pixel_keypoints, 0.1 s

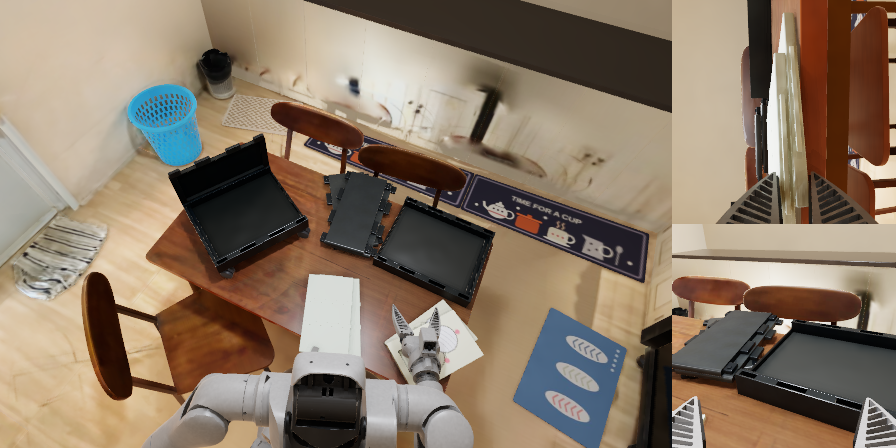R 241 263 1267, 3 -57 82, 100 7 1, 119. L -72 432 1390, 39 -69 61, -8 64 76, 22. Camera 1416, 2 -54 -84

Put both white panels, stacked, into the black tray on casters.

R583675500557626500600630500 L463741500479693494479690506
